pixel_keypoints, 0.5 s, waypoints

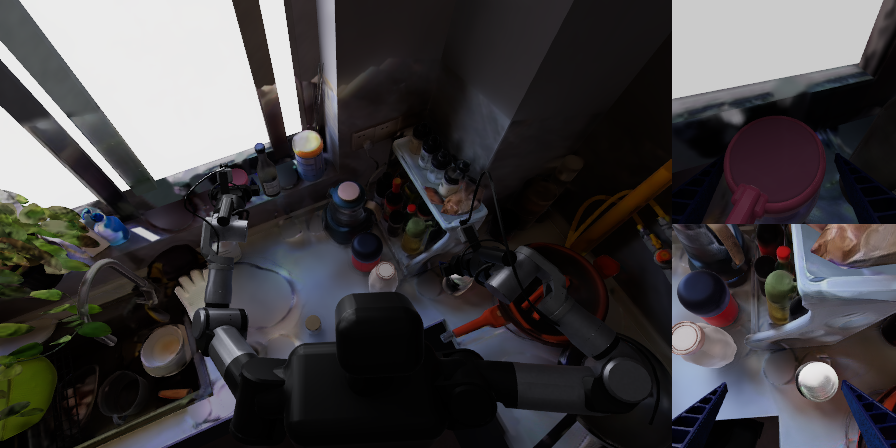R 350 94 1125, -18 -11 98, 94 -32 13, 103. L -338 -148 1333, -8 -63 77, 99 -10 2, 99. Camera 1352, -2 -48 -88

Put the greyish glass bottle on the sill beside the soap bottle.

L400479445424441447385446447
